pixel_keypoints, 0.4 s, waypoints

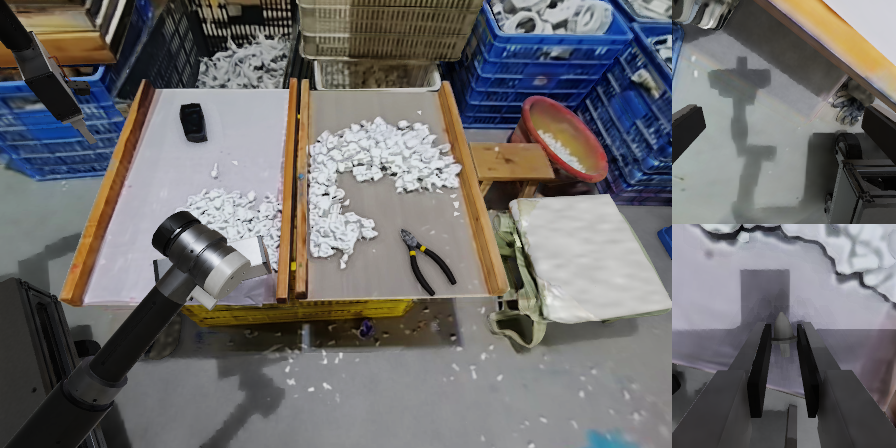R -191 106 644, -8 32 94, 96 -23 16, 13. L -541 -211 741, -2 52 85, 59 70 -41, 82. Camera 643, 2 -50 -86

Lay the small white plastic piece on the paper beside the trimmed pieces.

R383568514394588514405584510 L211279503257374503243333502
